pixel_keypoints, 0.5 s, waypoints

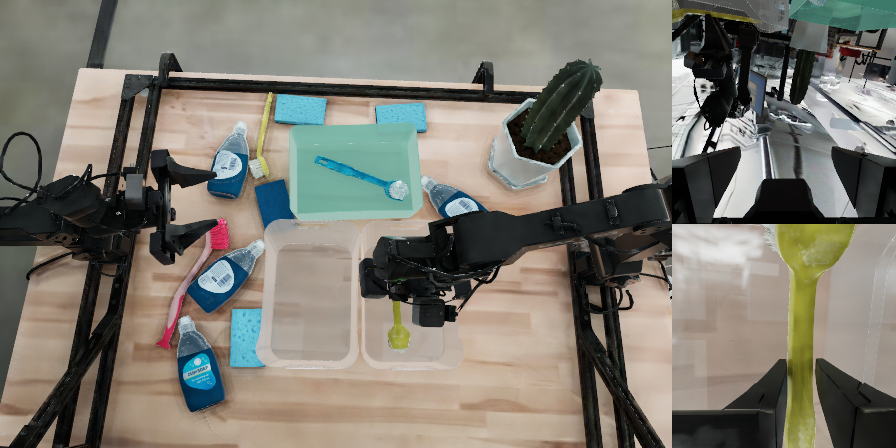R 105 118 839, -31 43 85, -95 -8 -31, 14. L -195 -37 777, 99 -16 -3, -13 -89 44, 80. Camera 939, 0 -30 -95

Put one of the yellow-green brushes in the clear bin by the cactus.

R575585581551618569540617575
